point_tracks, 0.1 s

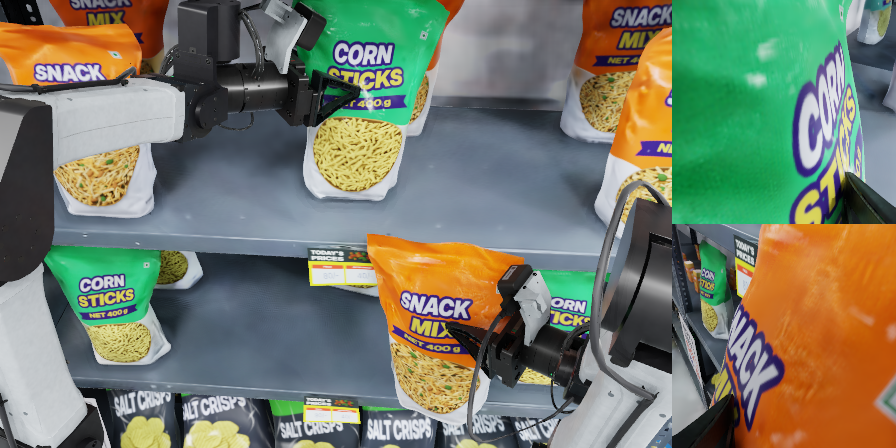R 168 117 754, -75 -29 59, 63 -58 52, 52. L 3 -185 767, 85 -18 49, 50 57 -66, 59. Camera 551, 0 -74 -67
0: (558.3, 355.0, 0.684)
1: (452.0, 334.8, 0.736)
2: (481.0, 297.5, 0.773)
10: (253.0, 87.3, 0.708)
11: (353.6, 94.5, 0.741)
12: (323.3, 69.6, 0.793)

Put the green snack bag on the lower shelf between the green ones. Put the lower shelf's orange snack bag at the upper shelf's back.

0: (559.9, 363.1, 0.675)
1: (458.7, 331.0, 0.731)
2: (472.5, 313.4, 0.751)
10: (253.0, 87.4, 0.708)
11: (346.2, 88.4, 0.753)
12: (330.0, 75.2, 0.781)
